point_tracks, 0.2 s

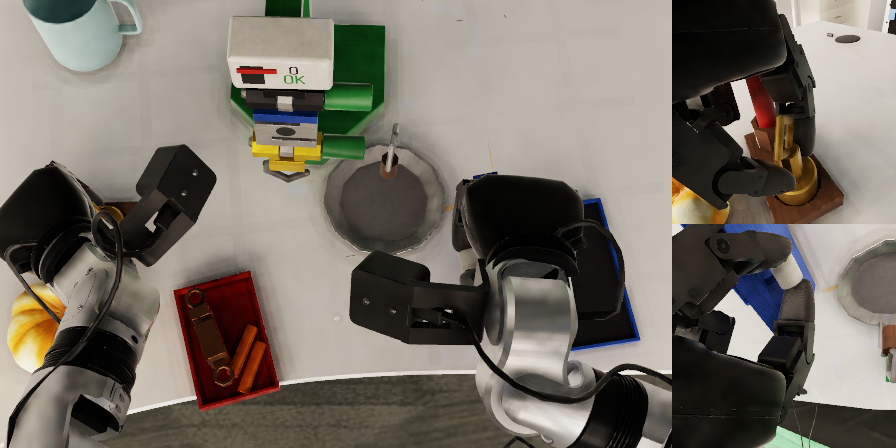R 114 30 704, -4 35 94, -14 -93 34, 16, tips 4 71 129, 2 96 125, -44 44 62. L -221 -3 784, 2 16 99, 61 78 -14, 14, tips 18 -71 128, 17 -89 131, -33 -36 59. Camera 777, 0 -35 -94
0: (504.6, 207.4, 0.591)
1: (476.5, 281.0, 0.697)
2: (467.8, 239.8, 0.710)
3: (0.004, 0.071, 0.129)
4: (0.002, 0.096, 0.125)
5: (-0.044, 0.044, 0.062)
10: (53.3, 195.4, 0.666)
11: (109.7, 235.2, 0.782)
12: (88.6, 206.7, 0.787)
13: (0.018, -0.071, 0.128)
14: (0.017, -0.089, 0.131)
15: (-0.033, -0.036, 0.059)

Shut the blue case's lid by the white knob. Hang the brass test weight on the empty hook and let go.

0: (541.8, 198.8, 0.584)
1: (505.7, 264.9, 0.693)
2: (500.6, 242.1, 0.700)
10: (55.2, 192.6, 0.664)
11: (106.8, 226.7, 0.781)
12: (94.7, 209.8, 0.784)
